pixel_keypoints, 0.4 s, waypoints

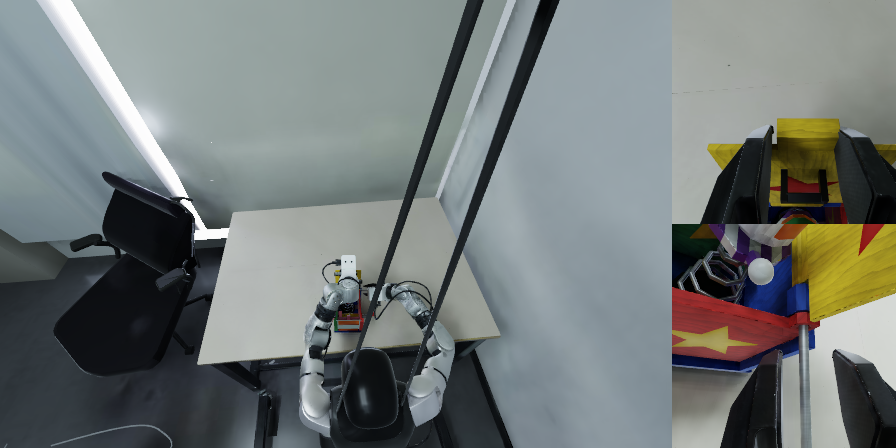R 120 261 1058, -73 8 68, -2 -99 10, 21. L 45 164 978, 1 -24 97, 100 -1 -1, 28. Camera 1094, -2 -65 -76

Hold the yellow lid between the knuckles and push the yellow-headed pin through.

R564604501536609501536589501 L514589500518567500507567500
